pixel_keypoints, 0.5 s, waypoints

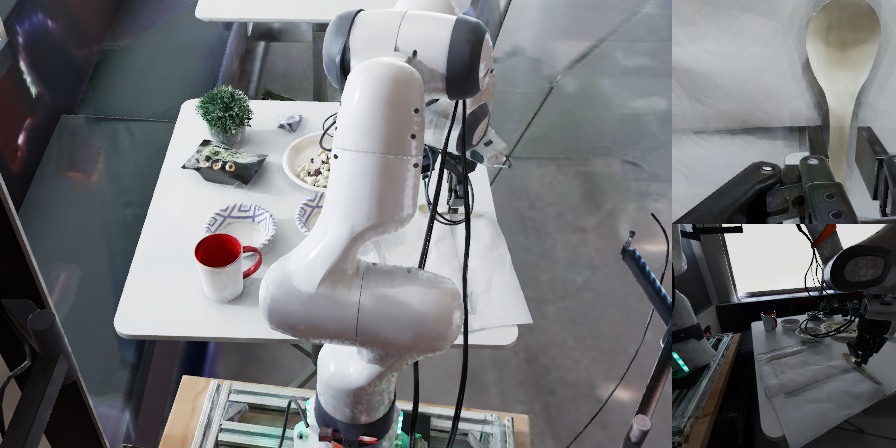R 253 -42 1523, 0 72 70, 1 -70 72, 22. Camera 1063, 1 -71 -70

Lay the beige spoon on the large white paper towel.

R622412505617487504614465507
